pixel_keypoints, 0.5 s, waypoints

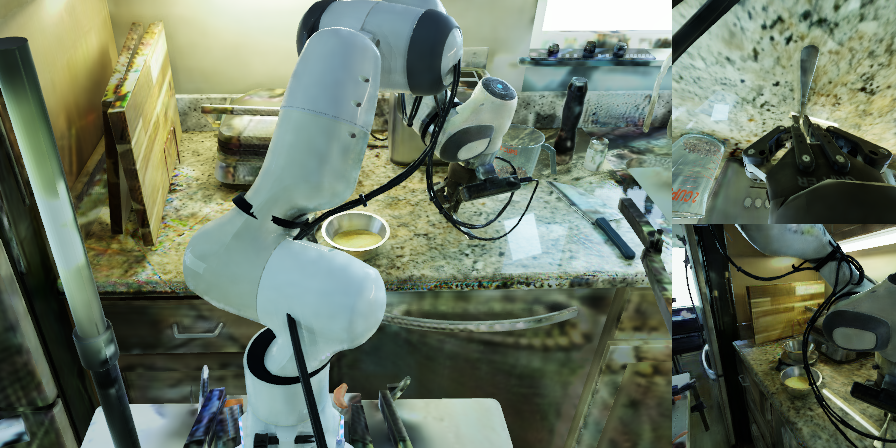R 258 -37 1422, -11 61 78, -94 19 -28, 15. Camera 804, 0 -82 -57

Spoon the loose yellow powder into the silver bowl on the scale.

R626384481619447474611450478
